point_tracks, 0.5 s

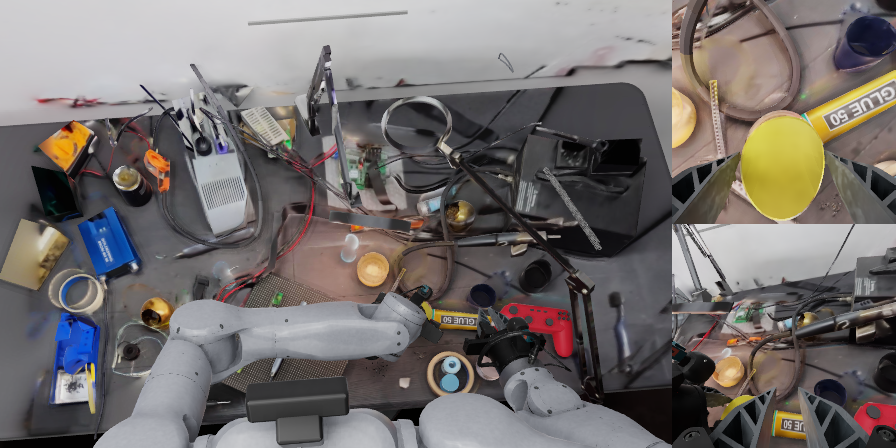R 272 160 1144, -16 -53 83, 98 -1 19, 15. L 160 188 1296, 25 4 97, 81 53 -24, 63. Camera 1335, 0 -39 -92
0: (512.1, 359.3, 1.044)
1: (476.9, 312.7, 1.141)
2: (495.1, 312.0, 1.147)
10: (405.3, 321.7, 1.180)
11: (431.1, 326.9, 1.287)
12: (396.9, 304.0, 1.306)

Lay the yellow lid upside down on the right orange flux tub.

0: (512.1, 359.4, 1.044)
1: (476.7, 312.7, 1.141)
2: (495.3, 312.1, 1.147)
10: (407.9, 318.5, 1.196)
11: (424.6, 318.2, 1.307)
12: (407.4, 306.7, 1.317)
